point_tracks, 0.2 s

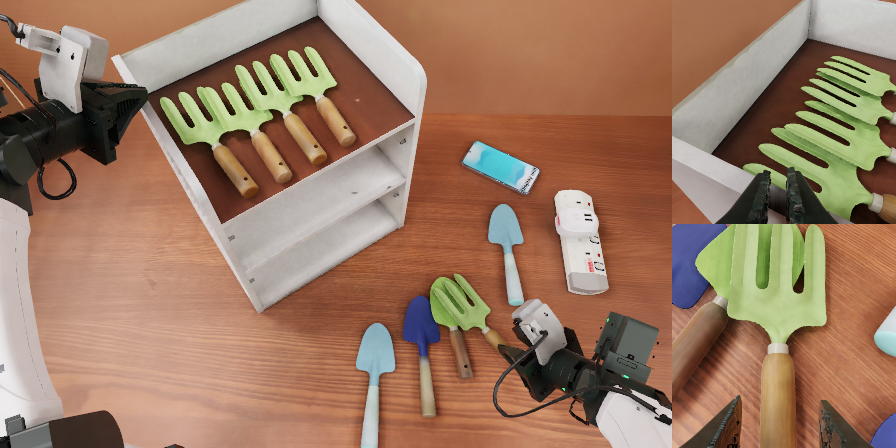R 285 194 812, -39 -13 91, 80 -54 27, 36. L -242 -153 606, 51 -50 70, 84 47 -28, 7. Camera 861, -3 -48 -87
0: (574.8, 375.1, 0.703)
1: (500.9, 355.4, 0.804)
2: (525.5, 334.4, 0.819)
10: (43.1, 133.9, 0.522)
11: (142.9, 101.1, 0.603)
12: (126.6, 92.2, 0.610)

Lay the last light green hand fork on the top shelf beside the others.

0: (574.6, 374.8, 0.703)
1: (500.0, 355.0, 0.804)
2: (524.2, 334.0, 0.819)
10: (44.9, 134.5, 0.527)
11: (143.8, 103.1, 0.608)
12: (128.4, 95.0, 0.616)
